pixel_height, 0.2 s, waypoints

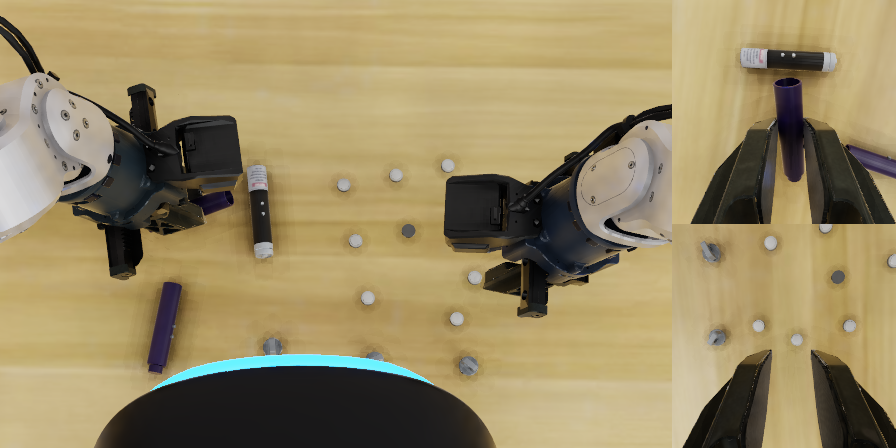R 109 790 221, -37 93 1, 7 2 100, 20. L -81 796 259, 40 91 8, 16 2 -99, 13. Camera 842, 1 95 30, 100 -1 0

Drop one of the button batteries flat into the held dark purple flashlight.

R494263053501501501499 L204201055506499476487
